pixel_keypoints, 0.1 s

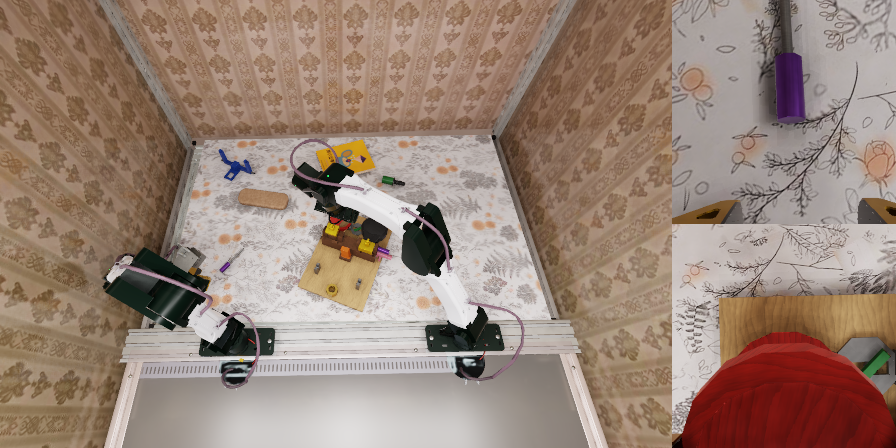R 12 -43 976, 17 12 98, 93 31 -20, 67. L -384 150 956, 46 -2 89, 78 48 -40, 38. Camera 958, -3 -49 -87

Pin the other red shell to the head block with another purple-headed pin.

R497467501496475496512482505 L328596488375586488359567488
